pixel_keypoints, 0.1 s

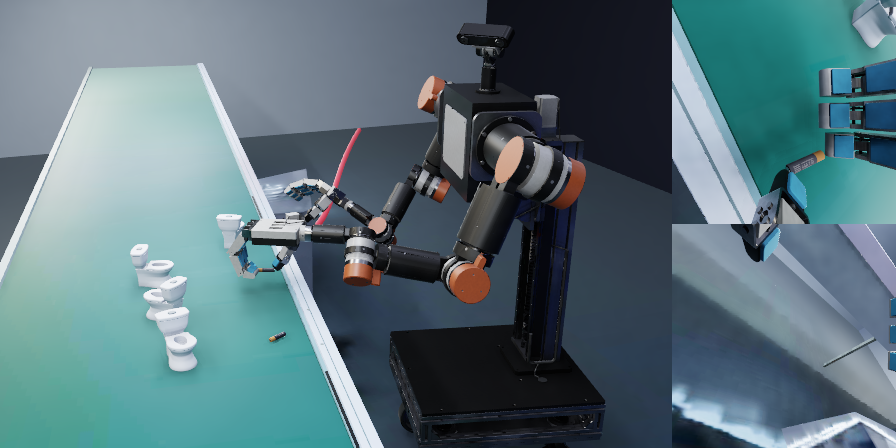R -113 -41 2797, -67 74 3, 28 29 -92, 141, tips -102 -34 149, -164 -200 127, -135 -219 125, -105 -237 123. L -184 113 2006, -9 94 34, -93 5 -37, 29, tips -99 65 136, -98 114 135, -65 118 126, -38 131 119. Base. Head 46 40. Camera 840, 0 -94 -34

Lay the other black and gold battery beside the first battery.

R491447500464474500474493500t500500500r500500500 L434510479423577479439575479t499500500i500501500m500500500r500500500 B500500500 E500500
